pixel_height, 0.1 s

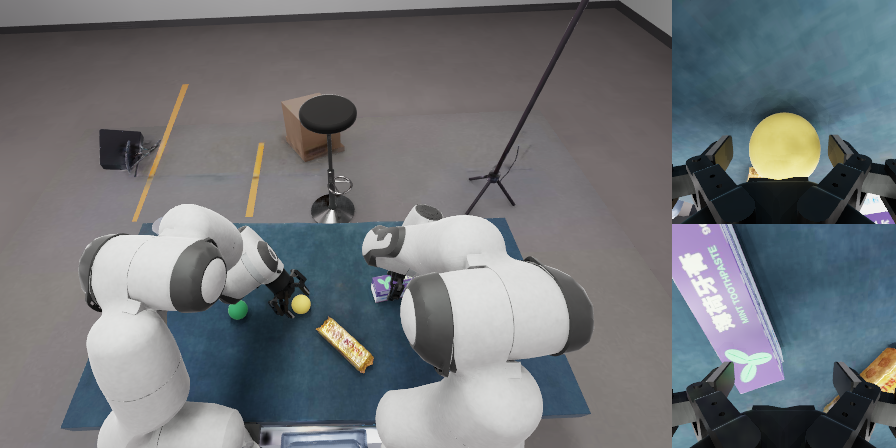R 143 954 504, -20 98 -8, -12 -11 -99, 85. L -148 1036 483, 46 85 -26, 47 1 88, 85. Camera 1069, -2 79 62, 100 3 0

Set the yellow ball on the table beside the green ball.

R381295123497516484499 L301305026503500503501
